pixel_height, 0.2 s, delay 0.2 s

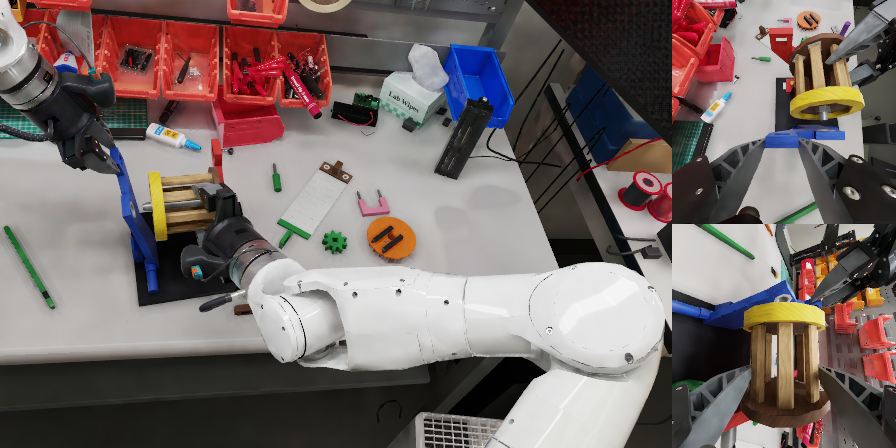R -74 709 534, -55 36 75, -10 -92 38, 70. L -216 678 583, 45 89 12, 27 -1 -96, 34. Camera 858, 15 79 60, 98 -18 0

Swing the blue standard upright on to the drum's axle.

R202209149500500500459 L115159181498500505466
